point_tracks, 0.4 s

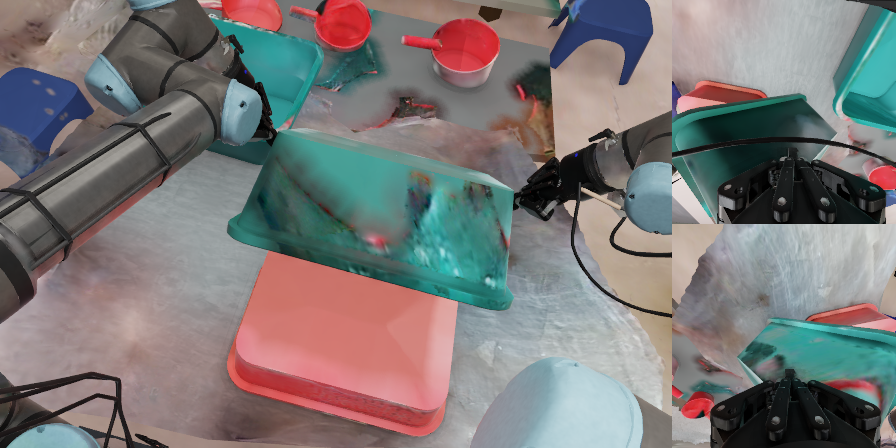R 304 -38 861, -52 27 81, -44 72 -53, 0. L -110 -151 885, 42 51 75, 4 -84 54, 0. Camera 956, 9 -54 -84
0: (576.1, 177.9, 0.764)
1: (514.2, 197.8, 0.866)
2: (511.1, 206.1, 0.855)
10: (234.8, 90.9, 0.794)
11: (274.3, 134.6, 0.890)
12: (273.1, 143.0, 0.879)

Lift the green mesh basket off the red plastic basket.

0: (575.6, 173.5, 0.768)
1: (513.8, 193.6, 0.870)
2: (510.8, 201.7, 0.859)
10: (237.1, 87.9, 0.798)
11: (276.6, 131.8, 0.893)
12: (275.4, 140.1, 0.882)
